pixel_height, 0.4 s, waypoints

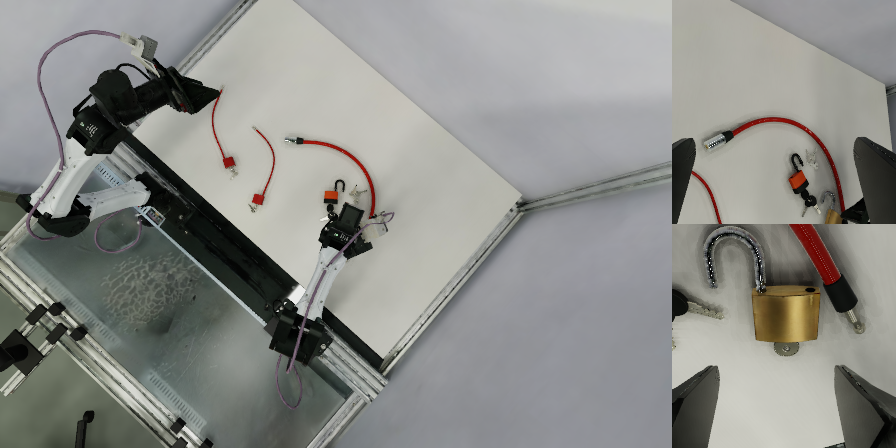R 23 1194 47, 24 97 11, 41 0 -91, 65. L -305 882 392, 74 28 61, 63 -61 -48, 91. Camera 1277, 0 100 8, 100 0 0

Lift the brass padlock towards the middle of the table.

R341243017499499500501 L204086395
